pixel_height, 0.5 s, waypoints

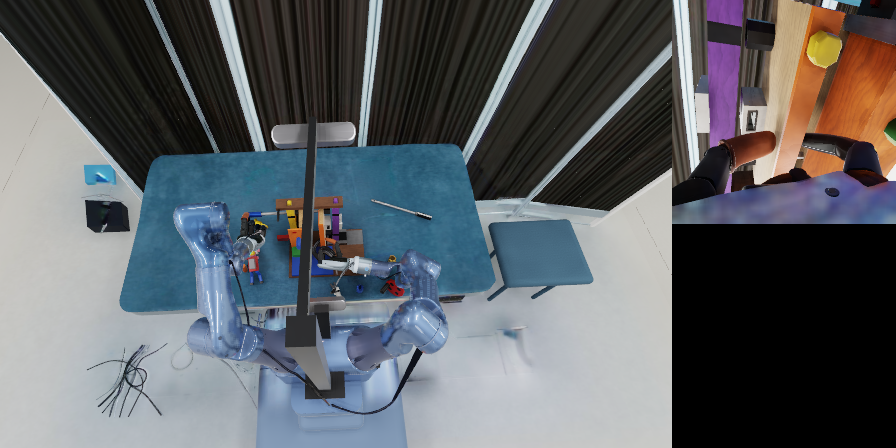R -54 1127 547, -30 -11 95, -94 18 -28, 18, tips 4 104 104, -8 121 133, -13 79 74, -29 85 66, -47 88 59. L -307 1032 601, -20 -29 93, -6 96 28, 18, tips -4 105 105, 14 126 134, 23 76 91, 36 82 75, 55 87 71. Camera 1265, -1 88 48, 100 1 0

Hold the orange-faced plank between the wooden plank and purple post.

R323240135501500500482t500500500i500500500r500500500l500500500 L248213234500501500482t500500500r500500500
